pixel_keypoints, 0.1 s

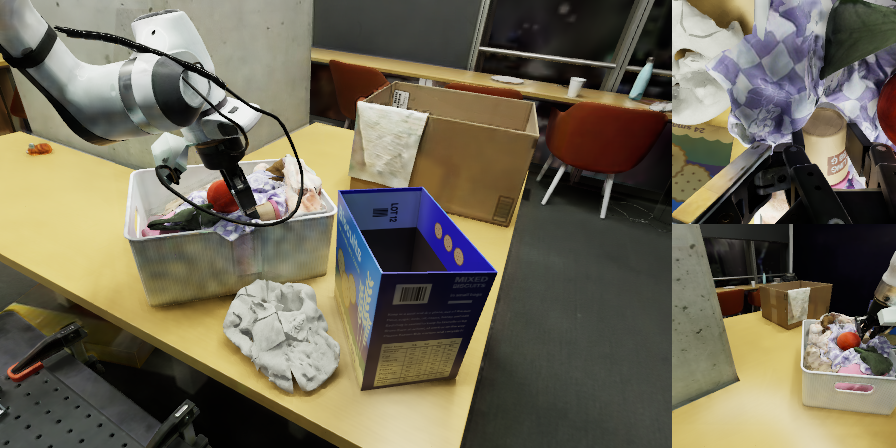R -165 -26 756, 22 75 63, -44 -50 75, 36. Camera 542, 7 -85 -51

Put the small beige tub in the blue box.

R393403512420485530417478493
